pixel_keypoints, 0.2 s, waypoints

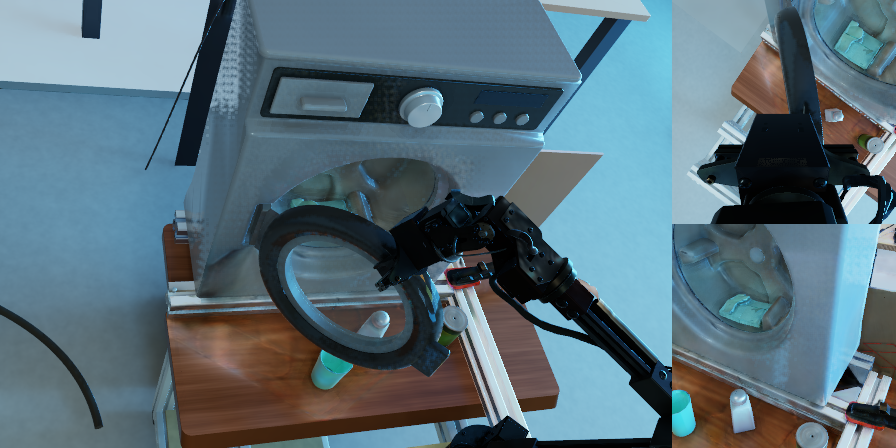R 57 51 785, -55 32 77, 61 -48 63, 0. Camera 937, 30 -58 -76

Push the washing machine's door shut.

R647519525563551529576539527
